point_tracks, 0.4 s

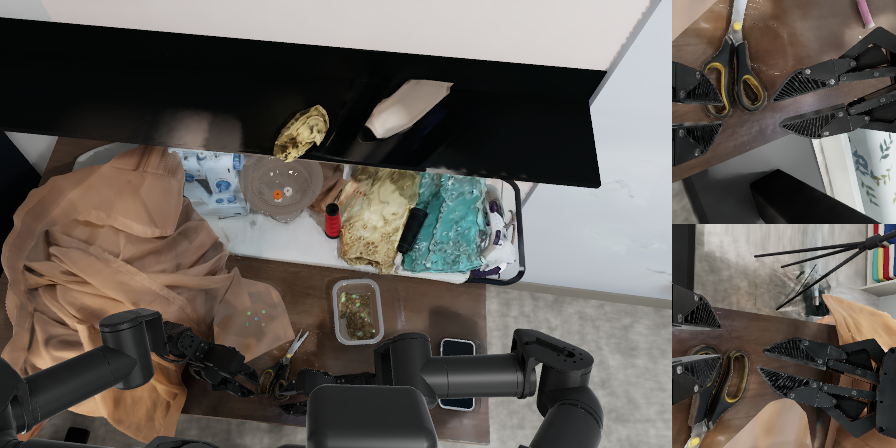R -107 375 1183, -72 30 62, 3 -89 46, 24. L -186 357 1197, 52 58 63, -38 82 -43, 18. Camera 1281, 2 -46 -89
0: (325.9, 390.7, 1.108)
1: (285.9, 407.2, 1.173)
2: (287.4, 386.1, 1.194)
10: (215.0, 363.9, 1.122)
11: (247.4, 394.9, 1.189)
12: (255.1, 378.6, 1.205)

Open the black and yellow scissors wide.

0: (321.1, 391.9, 1.123)
1: (281.8, 408.2, 1.188)
2: (283.5, 387.2, 1.209)
10: (222.6, 369.9, 1.131)
11: (254.7, 399.9, 1.198)
12: (262.0, 383.4, 1.215)
